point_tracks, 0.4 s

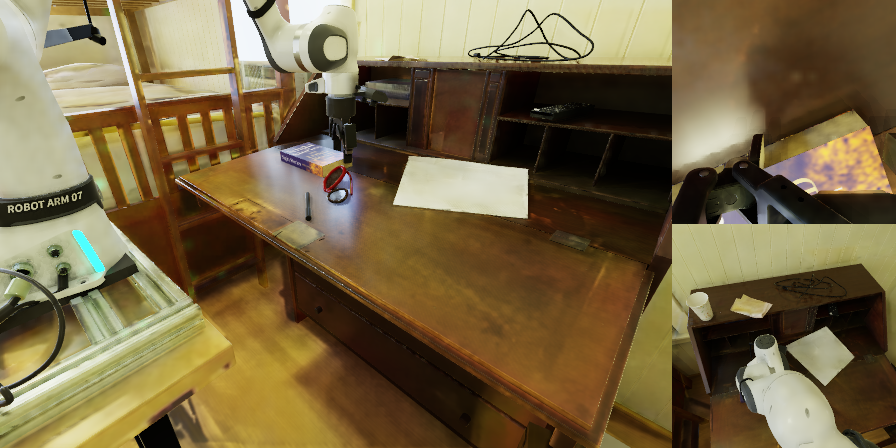R 18 -179 898, 4 87 49, 29 46 -84, 88. Camera 299, -3 -87 -49
0: (341.2, 113.2, 0.839)
1: (336.6, 153.0, 0.943)
2: (348.8, 164.6, 0.853)

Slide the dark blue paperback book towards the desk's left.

0: (321.6, 114.4, 0.866)
1: (318.9, 153.0, 0.970)
2: (329.2, 164.3, 0.880)
